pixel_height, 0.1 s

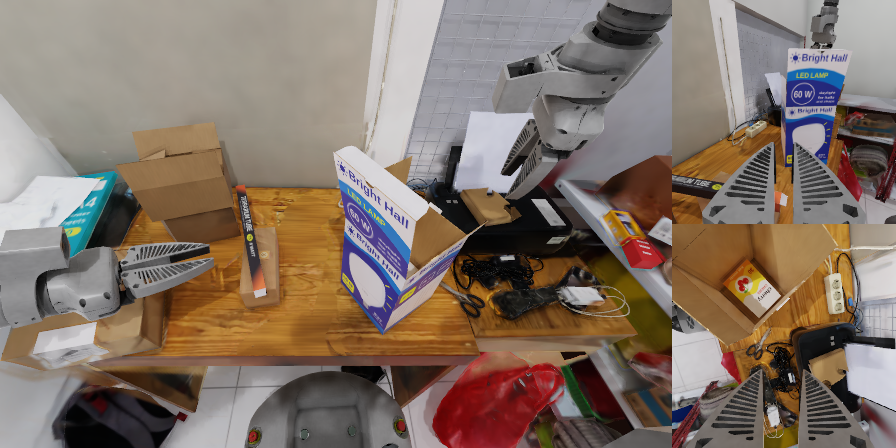R 330 299 387, 11 98 17, 16 -19 97, 48. L -211 382 265, 85 25 47, 49 0 -87, 22. Base. Head -4 48. Camera 679, 3 74 67, 100 -4 0

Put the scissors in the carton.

R512181380500500500500 L202257297500500500501 B500500490
